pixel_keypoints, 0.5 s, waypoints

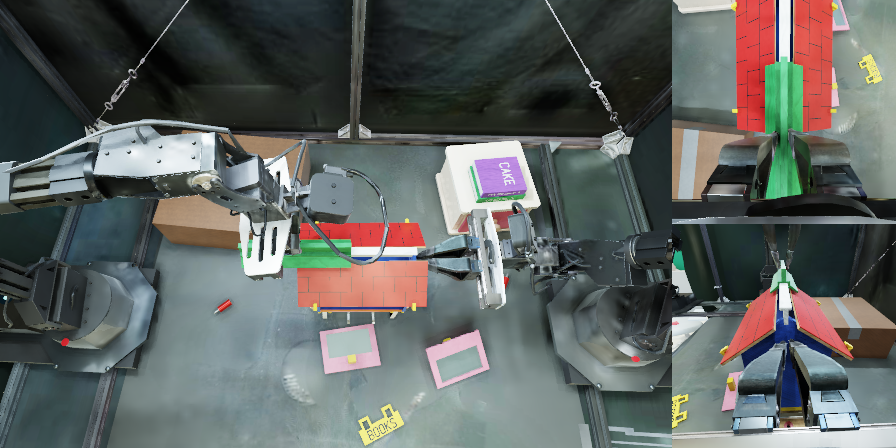R 133 53 630, -100 1 1, 0 -91 42, 0. L -59 30 578, 32 40 86, 0 91 -42, 7. Camera 792, -1 -42 -91

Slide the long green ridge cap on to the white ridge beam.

R664551500587561499585543499 L430476502469542504470522499
